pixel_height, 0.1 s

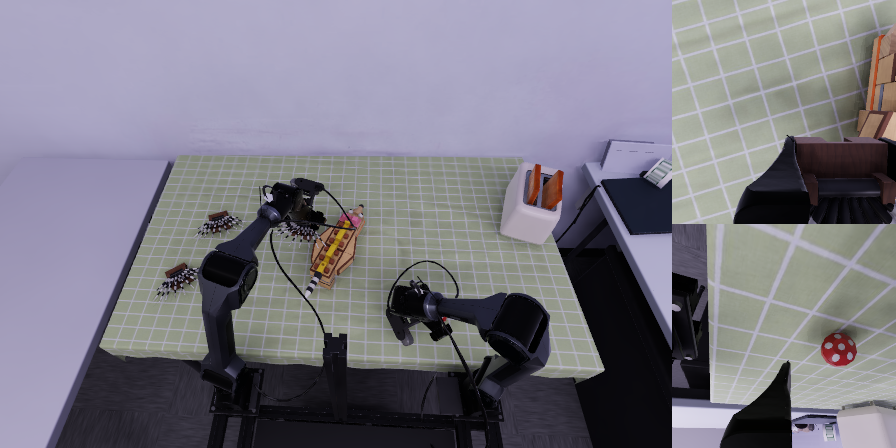R 247 962 369, 52 83 19, -35 0 94, 90. L -108 902 638, 13 94 31, 93 -1 -36, 63. Camera 1016, -2 82 57, 100 2 0

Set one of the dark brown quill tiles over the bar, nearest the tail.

R436314054500500500501 L312229127501502499459
